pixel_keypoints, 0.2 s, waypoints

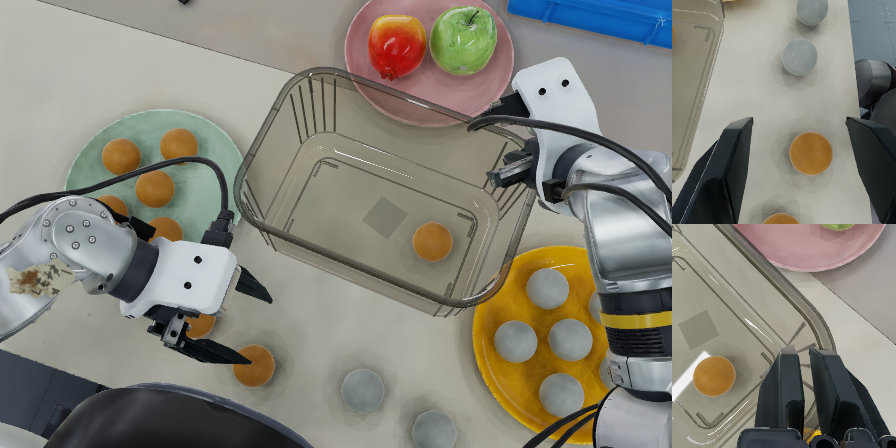R 165 -58 643, -23 -21 95, 92 -35 14, 7. L -71 90 596, 73 45 51, -29 88 -37, 51. Camera 695, 0 -37 -93

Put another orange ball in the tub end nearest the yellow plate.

R752436500668411501687401499 L291585528396731525426611526
